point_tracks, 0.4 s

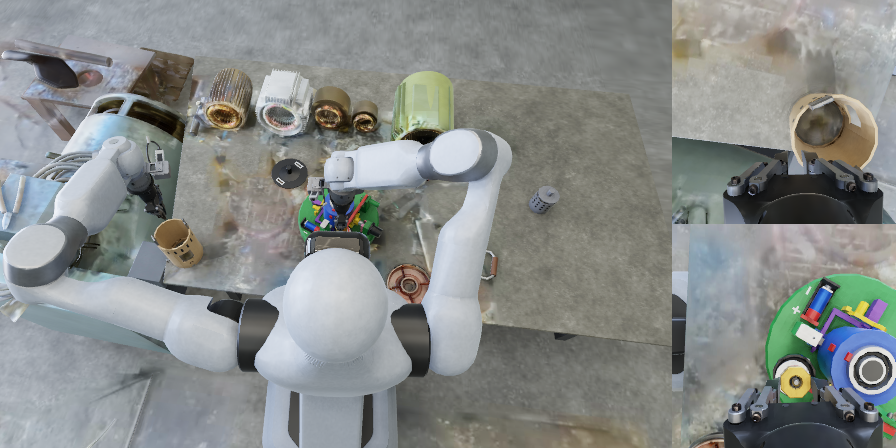R 14 2 1267, -2 44 90, 2 -90 44, 34. L -527 -26 1259, -2 46 89, 21 87 -45, 16. Camera 1291, 1 -46 -89
0: (341.5, 206.3, 1.160)
1: (340.2, 232.7, 1.256)
2: (340.5, 216.9, 1.279)
10: (149.3, 194.9, 1.152)
11: (164.6, 220.6, 1.250)
12: (164.3, 210.5, 1.267)

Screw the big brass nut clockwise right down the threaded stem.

0: (342.2, 206.1, 1.160)
1: (341.4, 227.3, 1.264)
2: (341.6, 221.5, 1.272)
